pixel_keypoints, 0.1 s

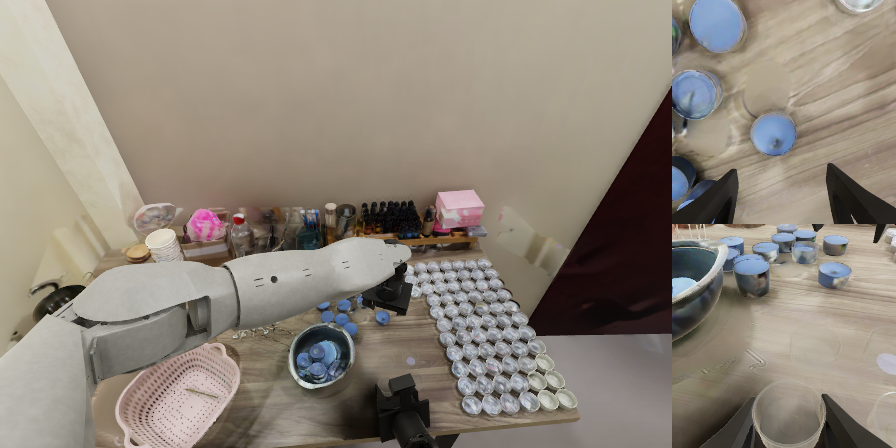R 111 353 717, -25 -28 93, 96 -19 19, 39. L 122 205 806, 8 65 76, 94 21 -27, 55. Base. Camera 748, -2 -76 -64

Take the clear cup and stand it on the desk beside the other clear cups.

R577816502535750500567735504 L550588512565632510532618513 B500500500
